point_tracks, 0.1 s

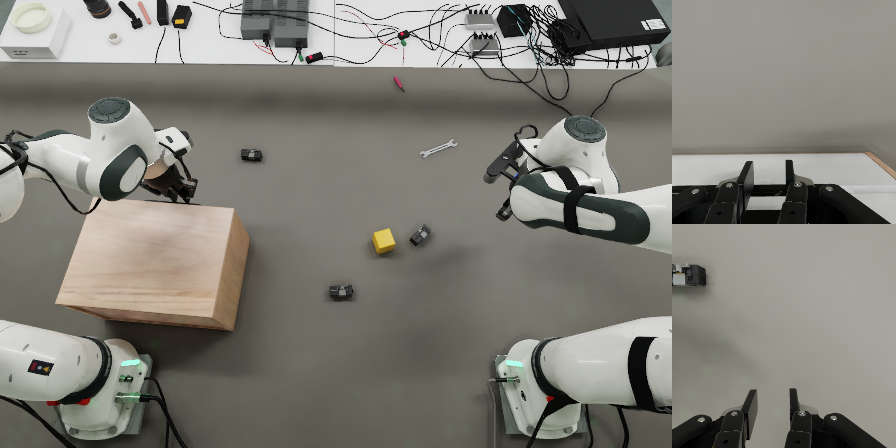R 433 -31 1020, -1 39 92, 70 -66 28, 31. L -398 -66 1021, -1 38 92, 100 8 -3, 30. Camera 1074, 1 -39 -92
0: (526.0, 190.1, 0.909)
1: (499.3, 218.5, 1.012)
2: (510.7, 205.6, 1.027)
10: (162.0, 174.8, 0.910)
11: (190.4, 198.9, 1.020)
12: (171.0, 197.4, 1.022)

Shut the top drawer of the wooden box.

0: (526.0, 190.2, 0.909)
1: (499.3, 218.6, 1.012)
2: (510.8, 205.6, 1.027)
10: (162.4, 174.1, 0.911)
11: (190.6, 198.5, 1.021)
12: (171.0, 197.0, 1.022)
